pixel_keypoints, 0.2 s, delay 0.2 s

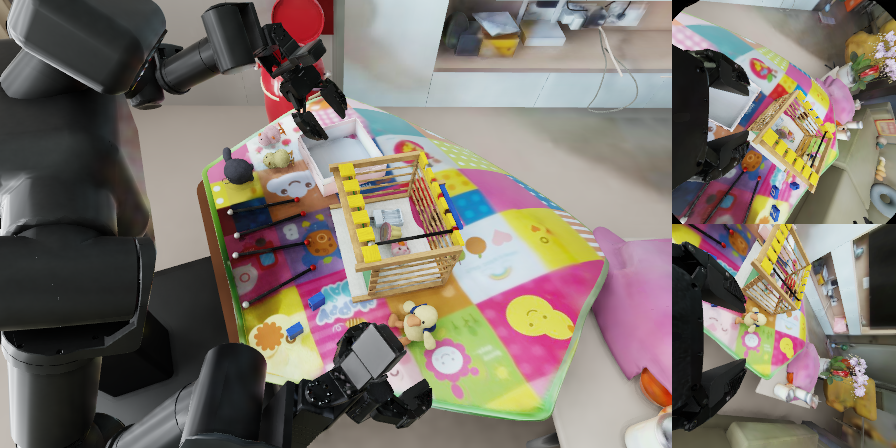R 121 218 669, 66 -5 75, 58 67 -46, 82. L -1 -232 985, 60 65 47, -54 76 -37, 67. Camera 915, 0 -56 -83

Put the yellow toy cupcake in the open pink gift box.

L513310466514396481546367467
